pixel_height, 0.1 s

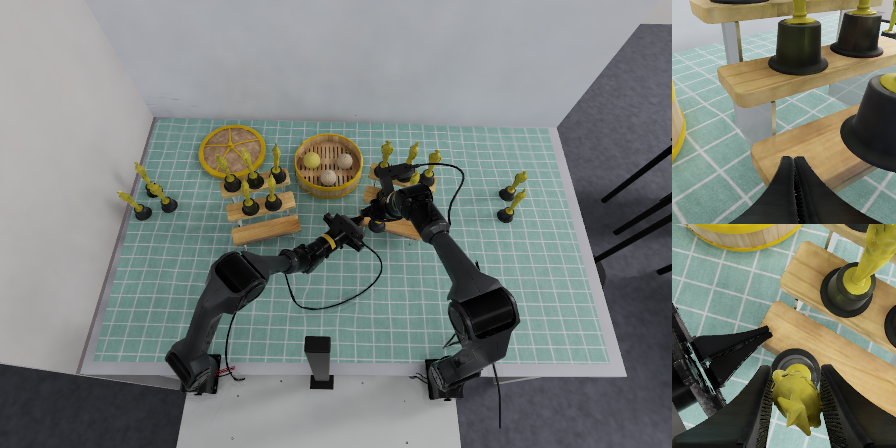R 136 837 477, -14 88 45, 96 2 27, 28. L 89 953 501, 69 27 68, 70 0 -71, 0. Camera 1022, 2 89 46, 100 -2 0

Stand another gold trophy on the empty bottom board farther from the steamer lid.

R378204182503500500493 L357227041493500506500
